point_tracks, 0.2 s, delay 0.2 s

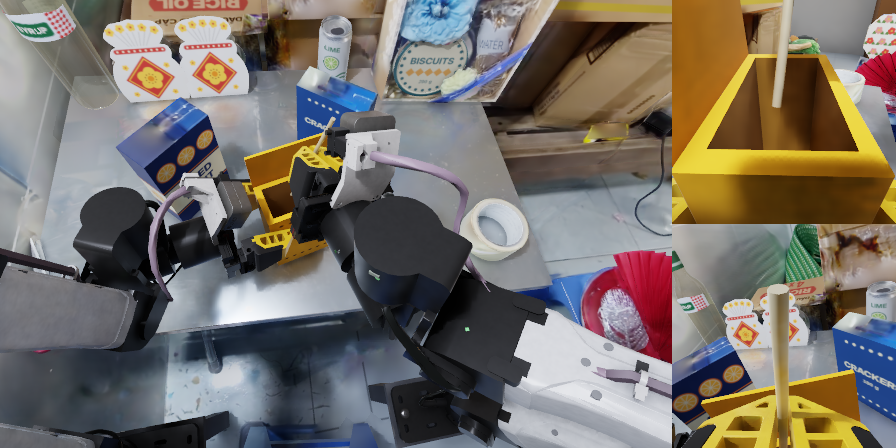R -27 -73 383, -43 -77 47, 86 -21 46, 4. L -78 -12 475, 89 -32 34, 43 83 -35, 56. Camera 551, 9 -41 -91
0: (362.7, 244.7, 0.326)
1: (300.9, 158.4, 0.377)
2: (320.4, 155.9, 0.388)
10: (186.8, 244.6, 0.434)
11: (288.9, 238.5, 0.461)
12: (268.1, 192.4, 0.488)

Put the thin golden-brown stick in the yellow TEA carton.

0: (349.0, 260.9, 0.360)
1: (296.7, 181.1, 0.416)
2: (312.0, 178.8, 0.425)
10: (186.8, 244.6, 0.435)
11: (287.5, 235.3, 0.463)
12: (269.4, 195.3, 0.487)
